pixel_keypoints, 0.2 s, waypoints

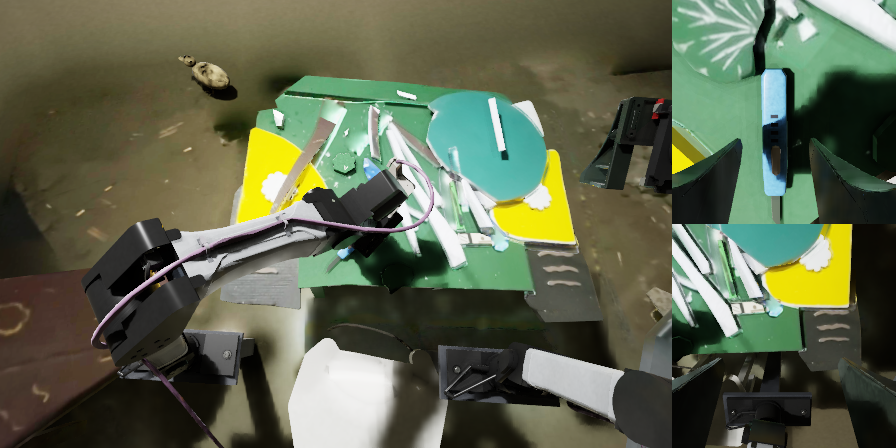R 383 -65 462, 2 -22 98, 100 8 0, 87. L 55 17 717, 34 -4 94, 71 67 -23, 50. Camera 727, 1 -30 -95

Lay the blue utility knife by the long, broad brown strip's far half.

L508521531535532529514501526
